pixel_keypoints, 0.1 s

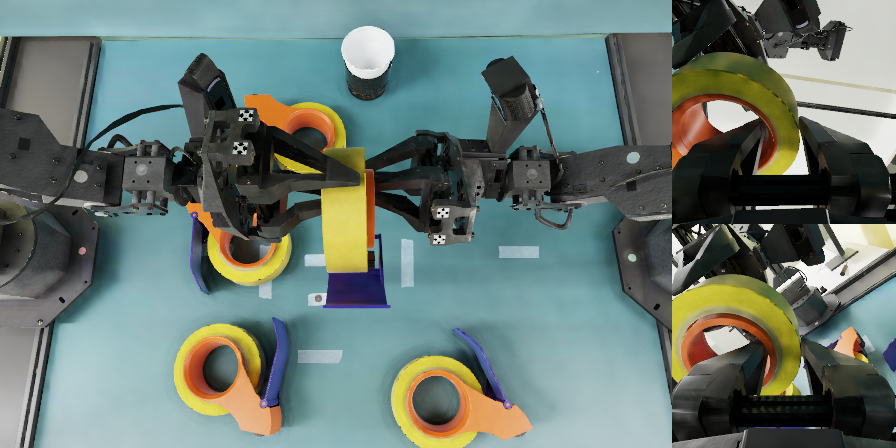R 27 -42 475, -100 0 3, 2 -60 80, 26. L 4 -32 399, 100 1 -5, -4 -43 -90, 28. Camera 679, -4 -28 -96

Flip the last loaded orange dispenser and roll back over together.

R642439500526468481525414518 L369440499505434532506452470
